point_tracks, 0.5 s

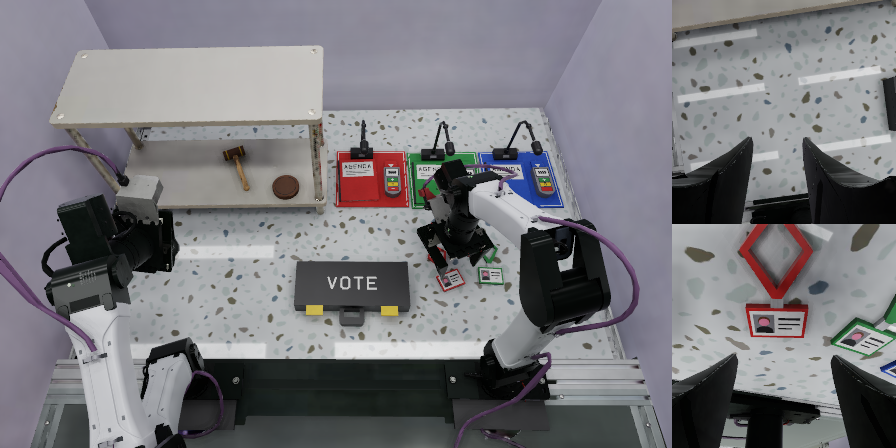R 265 93 987, 2 51 86, 93 -33 17, 74. L -310 39 815, 11 -31 95, 99 10 -8, 43. Camera 964, -2 -49 -87
0: (469.6, 240.2, 0.884)
1: (437.7, 273.9, 0.979)
2: (475.8, 258.9, 0.995)
10: (128.3, 272.9, 0.701)
11: (181.2, 247.5, 0.812)
12: (147.9, 243.7, 0.817)

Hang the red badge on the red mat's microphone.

0: (465.4, 249.9, 0.905)
1: (434.1, 281.4, 1.001)
2: (472.3, 267.0, 1.017)
10: (128.3, 272.9, 0.701)
11: (181.2, 247.5, 0.812)
12: (147.8, 243.7, 0.817)
